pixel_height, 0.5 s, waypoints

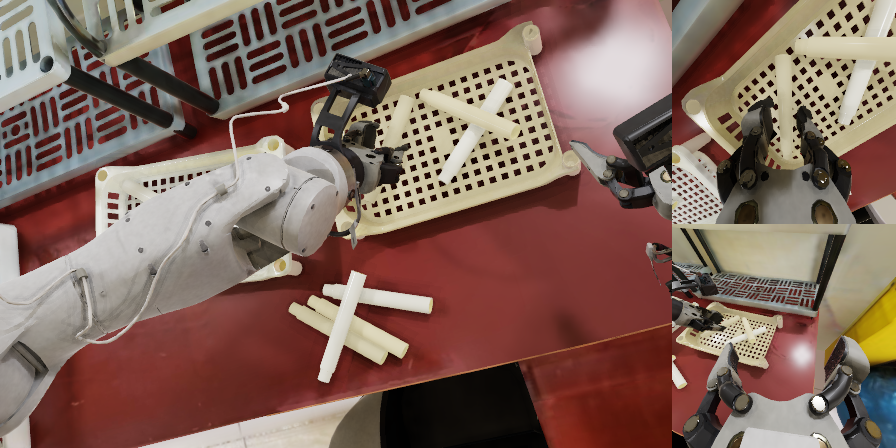R 42 655 204, -45 28 85, 88 -2 48, 120. L -240 821 227, 19 88 43, 91 0 -41, 29. Camera 857, -35 93 15, 94 35 0

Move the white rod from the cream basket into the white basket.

L378140085499501500501
